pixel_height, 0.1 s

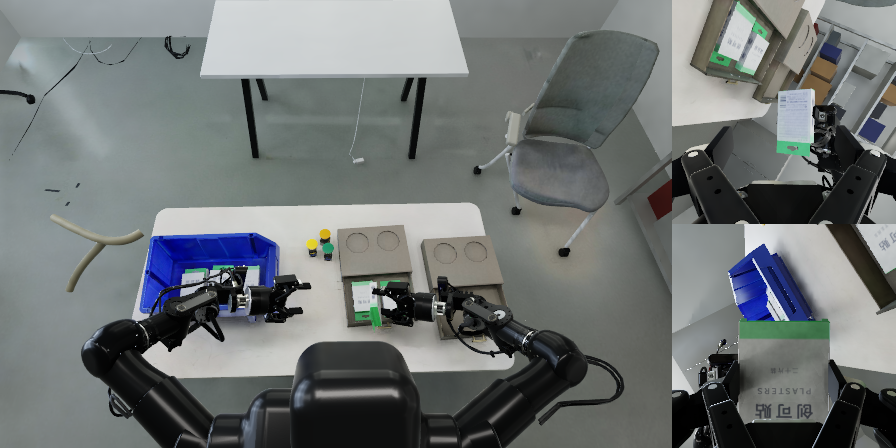R 128 1063 349, -90 36 22, 22 84 -49, 72. L -66 1026 344, 90 40 18, 27 -83 48, 88. Camera 1275, 1 87 49, 100 -1 0

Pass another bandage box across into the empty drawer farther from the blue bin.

R384300201504497490497 L297294242505502511501
